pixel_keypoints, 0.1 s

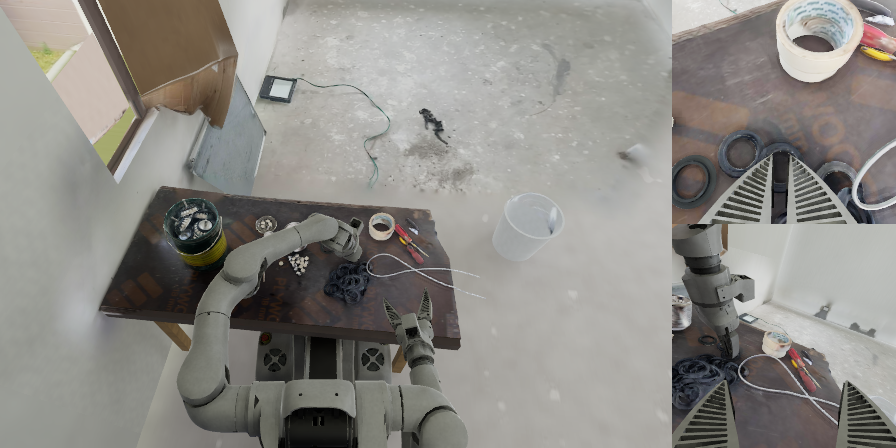R 215 224 1270, -3 -58 81, 95 -28 -16, 119. L 62 113 1531, 17 24 96, 87 42 -26, 15. Camera 1354, 2 -55 -83

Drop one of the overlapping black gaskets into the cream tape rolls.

L512536498523549496511540500
